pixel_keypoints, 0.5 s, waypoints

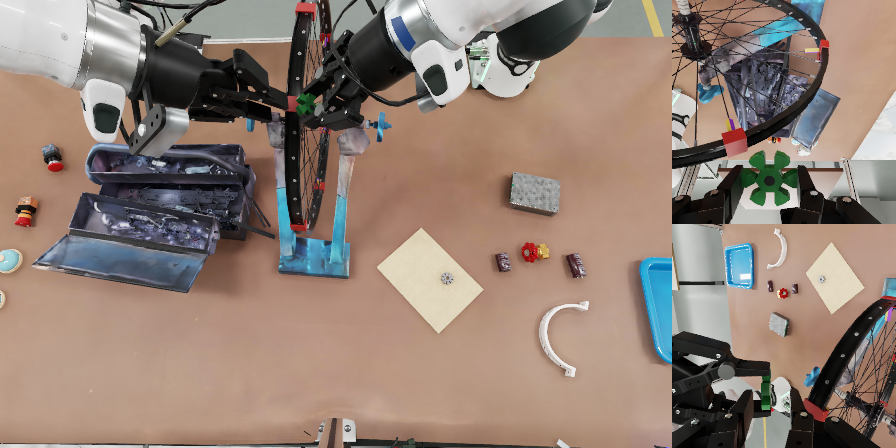R -88 -159 545, 73 8 68, -68 26 69, 35. L -34 -169 578, -65 25 71, 0 94 -33, 48. Camera 1062, -1 -33 -94

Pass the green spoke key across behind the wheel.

R348282499446311498427336494 L528264482469344496469320472
